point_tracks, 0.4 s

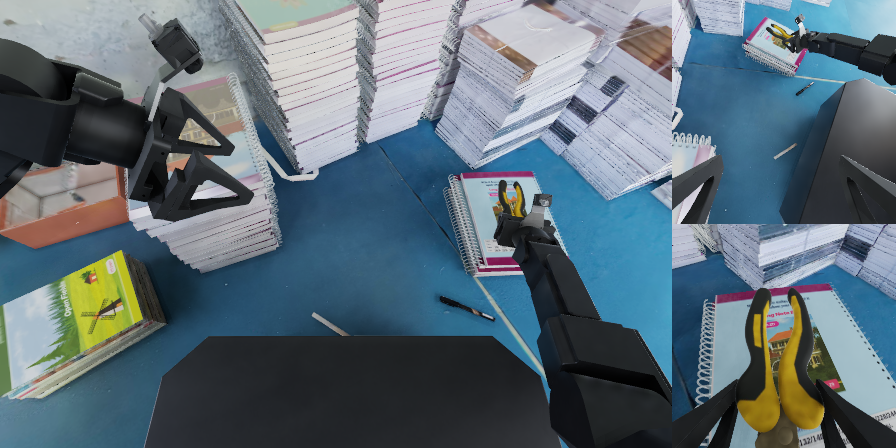R 442 -14 744, 20 -48 86, 98 16 -14, 57. L -116 -60 332, 69 18 70, 42 69 -59, 89. Base. Camera 784, 0 -49 -87
0: (530.9, 244.1, 0.642)
1: (497.2, 216.1, 0.750)
2: (530.0, 220.9, 0.739)
10: (96.5, 125.0, 0.248)
11: (243.0, 201.3, 0.300)
12: (222.1, 143.7, 0.365)
base: (0.000, 0.000, 0.000)

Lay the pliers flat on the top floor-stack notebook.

0: (527.3, 246.1, 0.673)
1: (507.4, 220.0, 0.777)
2: (522.3, 223.8, 0.771)
10: (96.3, 125.0, 0.248)
11: (243.1, 201.6, 0.299)
12: (221.9, 143.5, 0.365)
base: (0.000, 0.000, -0.001)
